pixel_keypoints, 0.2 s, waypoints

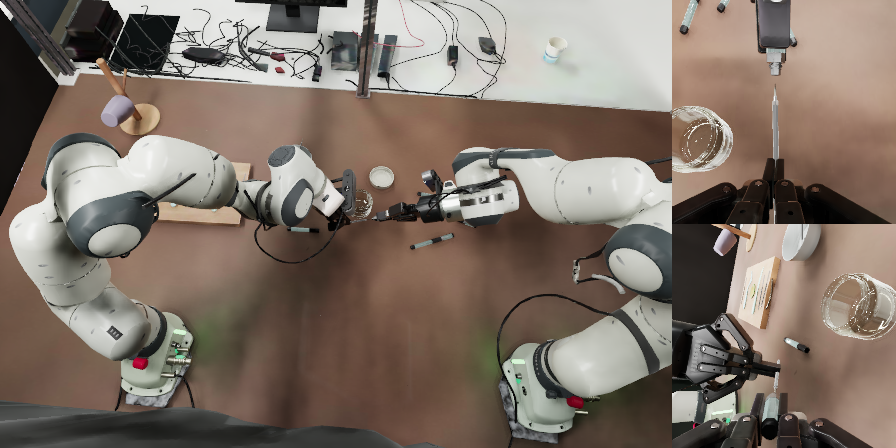R 133 -22 1120, -89 14 43, 45 20 87, 14. L 29 -8 1159, 44 41 80, -6 90 -43, 3. Camera 1168, 1 -43 -90

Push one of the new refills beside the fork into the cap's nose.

R587479500545488505547490495 L493468496512499498512493495
